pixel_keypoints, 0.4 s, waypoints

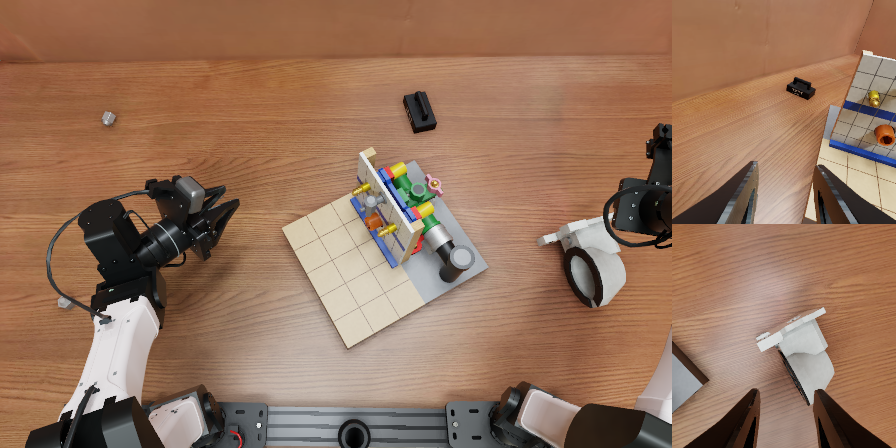R 419 -21 679, 17 -3 98, 97 18 -16, 34. L -173 -39 756, 68 -57 46, 73 60 -33, 33. Camera 888, 0 -36 -93

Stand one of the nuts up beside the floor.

R839478500772474501817484500 L261490549335443561310415558
